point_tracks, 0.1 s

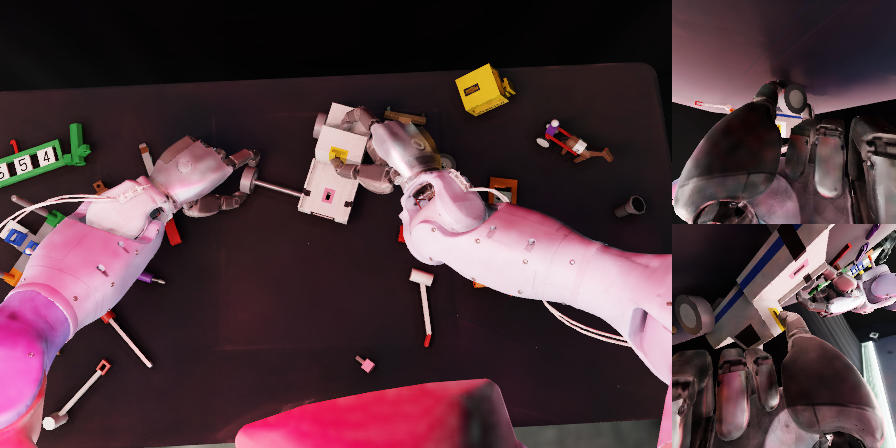R 13 -120 908, -67 -10 74, -28 95 -12, 45, tips -55 -62 201, -52 -118 202, -28 -75 101, -8 -76 93, 11 -84 84. L -150 -73 955, 41 -1 91, 32 -94 -16, 41, tips -51 70 197, -50 123 196, -28 79 96, -7 80 91, 12 87 82. Camera 946, 0 -20 -98
0: (402.4, 147.2, 0.819)
1: (350.0, 127.1, 0.912)
2: (338.4, 166.4, 0.904)
3: (-0.055, -0.062, 0.201)
4: (-0.052, -0.118, 0.202)
5: (-0.028, -0.075, 0.101)
6: (-0.008, -0.076, 0.093)
7: (0.011, -0.084, 0.084)
10: (197.9, 174.2, 0.846)
11: (249.3, 161.1, 0.951)
12: (238.4, 196.6, 0.960)
13: (-0.051, 0.070, 0.197)
14: (-0.050, 0.123, 0.196)
15: (-0.028, 0.079, 0.096)
16: (-0.007, 0.080, 0.091)
17: (0.012, 0.087, 0.082)

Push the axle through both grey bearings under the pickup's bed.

0: (402.4, 147.2, 0.819)
1: (346.0, 140.7, 0.909)
2: (342.4, 152.7, 0.907)
10: (200.6, 175.2, 0.846)
11: (248.0, 174.0, 0.954)
12: (244.4, 185.6, 0.957)
